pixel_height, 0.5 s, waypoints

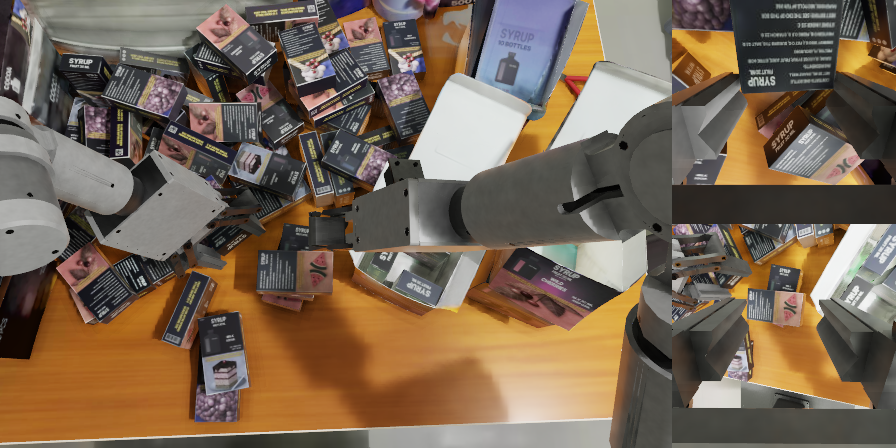R 30 500 132, -31 94 17, 95 30 7, 47. L -110 652 163, 33 94 2, 76 -28 59, 53. Camera 728, 2 96 28, 100 -2 0

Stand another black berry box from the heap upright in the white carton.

R347246248515482508502 L238244077500501500493
